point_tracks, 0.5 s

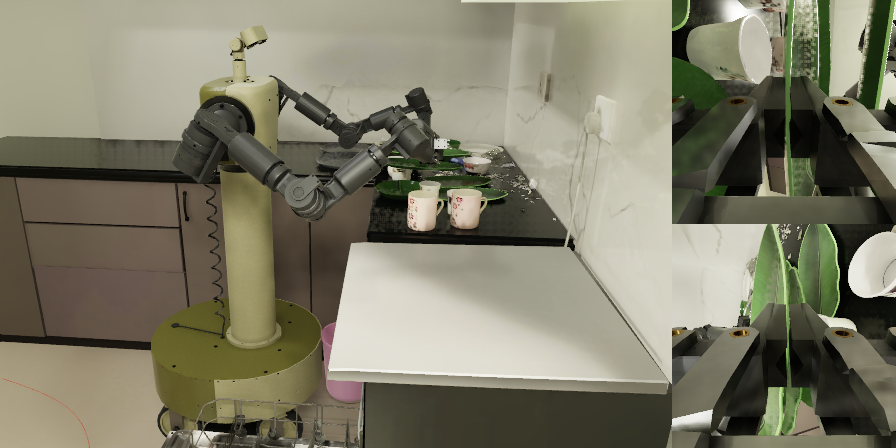R 292 -200 1690, 45 11 89, -3 99 -11, 2. L 282 -200 1910, -13 62 -78, -10 -79 -61, 3. Camera 1431, 0 -94 -34
0: (425.1, 144.4, 1.583)
1: (438.3, 150.3, 1.691)
2: (438.2, 157.8, 1.688)
10: (423.7, 143.1, 2.003)
11: (423.1, 159.1, 1.903)
12: (423.2, 165.0, 1.917)

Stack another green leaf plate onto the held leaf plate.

0: (420.0, 148.9, 1.630)
1: (431.7, 155.0, 1.739)
2: (431.7, 161.7, 1.737)
10: (423.8, 142.3, 2.003)
11: (423.3, 158.6, 1.903)
12: (423.4, 163.9, 1.915)
